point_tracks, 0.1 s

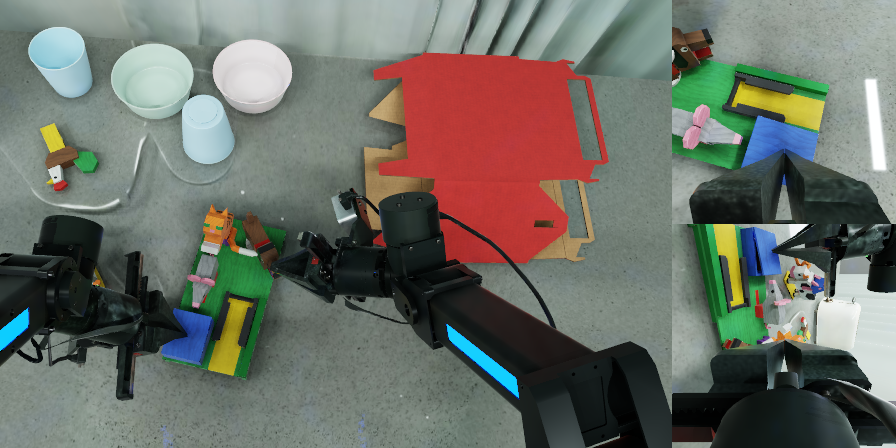R -68 54 765, -90 -2 45, -38 -48 -79, 0. L -196 137 783, 51 32 80, 5 92 -40, 0. Camera 853, 8 -40 -91
0: (370.4, 273.3, 0.712)
1: (283.6, 271.4, 0.773)
2: (276.2, 264.5, 0.757)
10: (101.5, 314.3, 0.687)
11: (178.4, 342.0, 0.779)
12: (179.2, 326.2, 0.787)

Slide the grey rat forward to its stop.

0: (368.7, 274.8, 0.711)
1: (282.1, 272.6, 0.773)
2: (274.6, 265.8, 0.757)
10: (104.1, 318.0, 0.694)
11: (179.9, 345.6, 0.786)
12: (180.8, 330.0, 0.794)
